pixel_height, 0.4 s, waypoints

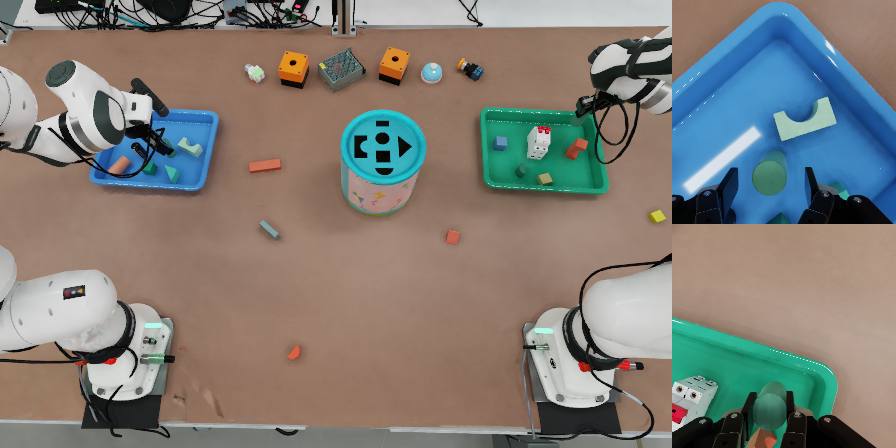R 660 922 677, -5 98 21, 97 0 23, 30. L -508 965 616, 15 98 14, 69 0 -73, 62. Camera 1024, -2 93 36, 100 2 0

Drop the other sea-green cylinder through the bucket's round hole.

R585112102500500500471 L165145051500501499499
